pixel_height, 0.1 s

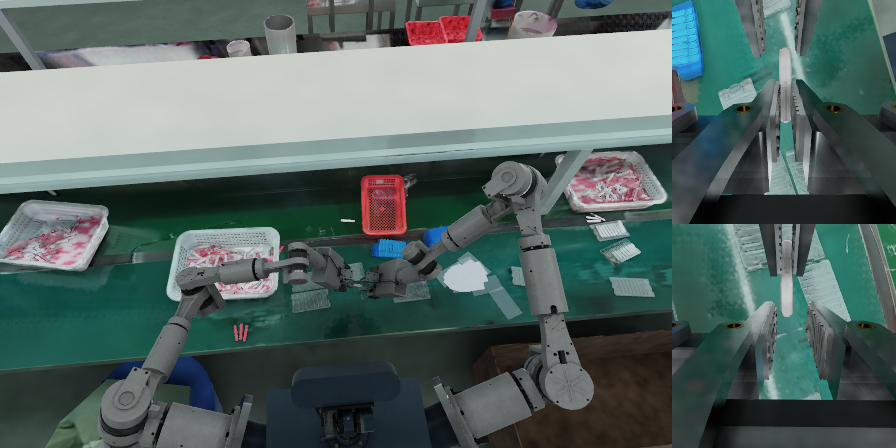R 74 1147 556, -44 85 30, 17 -25 95, 21. L 24 1142 560, 40 90 16, -17 25 -95, 7. Camera 1295, -1 83 56, 100 1 0

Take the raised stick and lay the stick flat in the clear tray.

R364285148500500500501 L349283153500500500496
